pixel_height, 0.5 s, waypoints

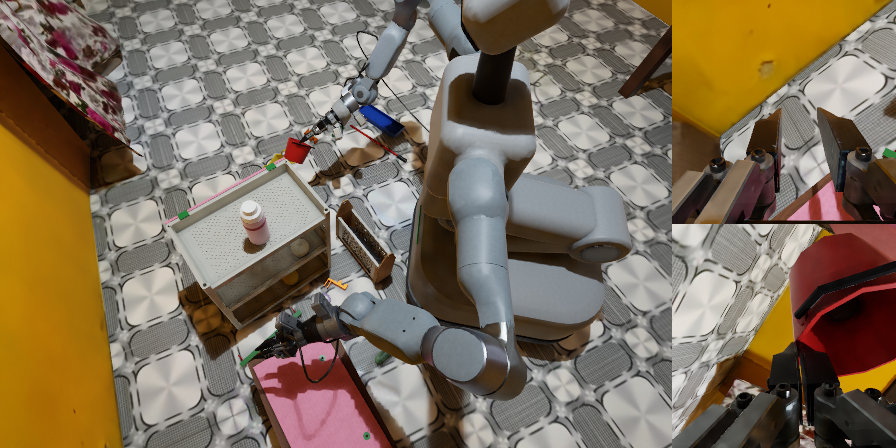R -128 1058 964, -80 36 -48, 3 -78 -63, 3. L -202 1013 201, -88 41 -24, -2 49 87, 23. Camera 1366, 0 87 50, 100 0 0

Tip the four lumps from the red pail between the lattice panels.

R294140355485538473497 L258353353500500500501
